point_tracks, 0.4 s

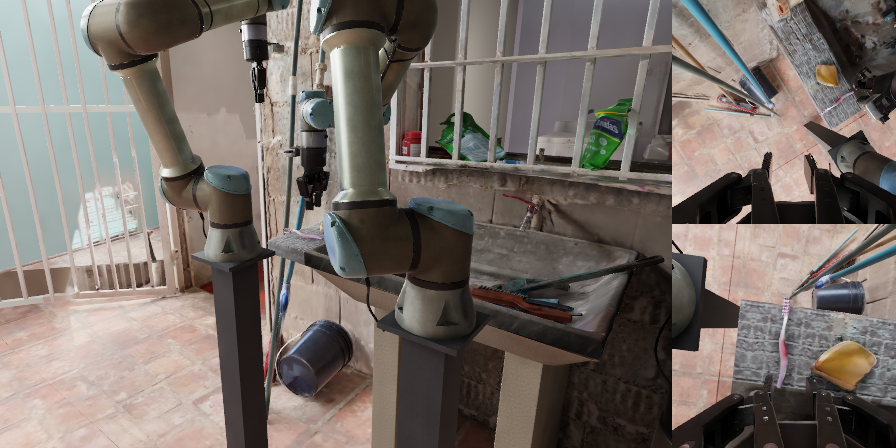R -66 -58 1316, -1 95 30, 52 -25 82, 38. L -244 -401 1422, 4 97 25, 33 22 -92, 36. Camera 415, 0 -96 -28
0: (313.6, 164.1, 1.280)
1: (308.4, 206.4, 1.292)
2: (319.3, 202.3, 1.339)
10: (256.8, 59.1, 1.391)
11: (261.4, 98.6, 1.396)
12: (258.3, 99.1, 1.447)

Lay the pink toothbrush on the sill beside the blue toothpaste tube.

0: (309.7, 171.9, 1.290)
1: (304.7, 214.0, 1.299)
2: (315.8, 209.8, 1.347)
10: (256.8, 59.2, 1.391)
11: (261.4, 98.6, 1.396)
12: (258.3, 99.2, 1.447)
